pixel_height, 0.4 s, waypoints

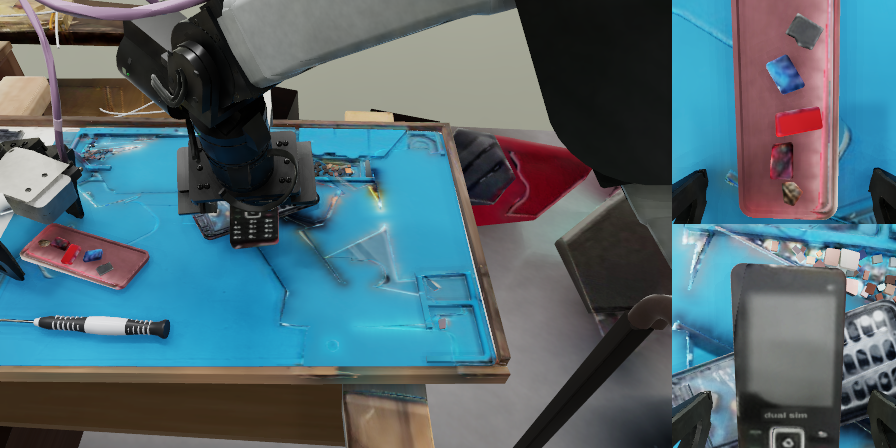R -85 403 393, -4 92 39, 99 -1 12, 81. L -298 411 342, 32 94 -13, -33 -2 -94, 85. Camera 429, 1 75 66, 100 -2 0

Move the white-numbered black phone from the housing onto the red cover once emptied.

R254199025500500500494 L044239017500499500494
